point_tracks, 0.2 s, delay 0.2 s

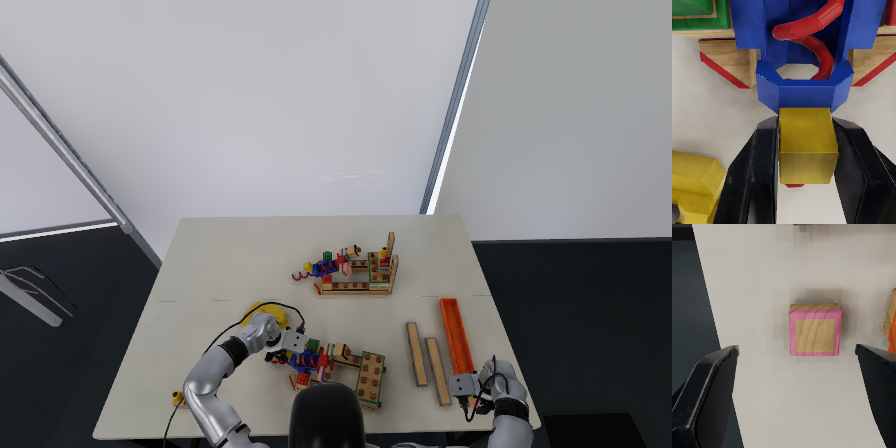R 371 467 871, -3 72 70, 2 -70 72, 55. L -138 373 930, 26 69 67, -26 72 -64, 23. Camera 1015, 0 -67 -74
0: (491.5, 382.4, 0.788)
1: (479.3, 415.2, 0.844)
2: (471.2, 384.6, 0.898)
10: (271.0, 335.6, 0.849)
11: (284.9, 362.7, 0.916)
12: (290.2, 347.9, 0.943)

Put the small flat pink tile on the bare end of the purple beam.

0: (494.8, 381.0, 0.784)
1: (482.7, 411.8, 0.846)
2: (475.2, 380.9, 0.897)
10: (270.6, 338.1, 0.853)
11: (284.4, 364.2, 0.921)
12: (288.5, 352.9, 0.943)
